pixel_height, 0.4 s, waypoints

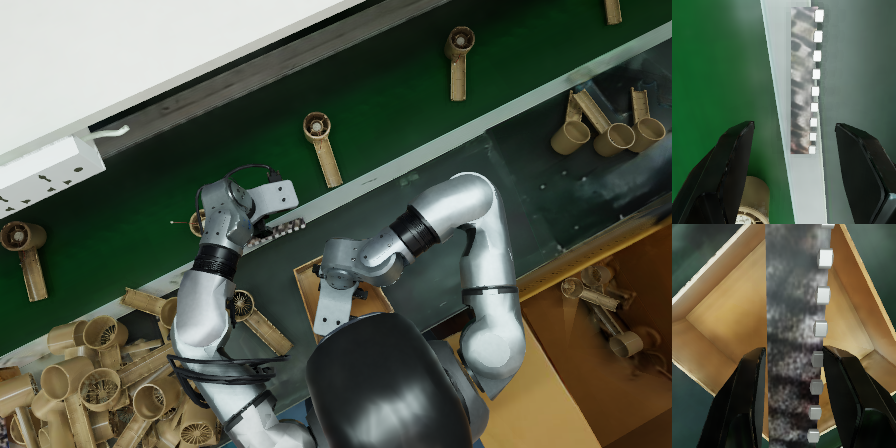R 10 717 50, -3 98 -22, -97 2 22, 29. L -130 743 190, 20 98 5, 32 -1 -95, 45. Camera 819, 1 97 24, 100 -1 0

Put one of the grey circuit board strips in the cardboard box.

R336295046500500501471 L271230035500500500499
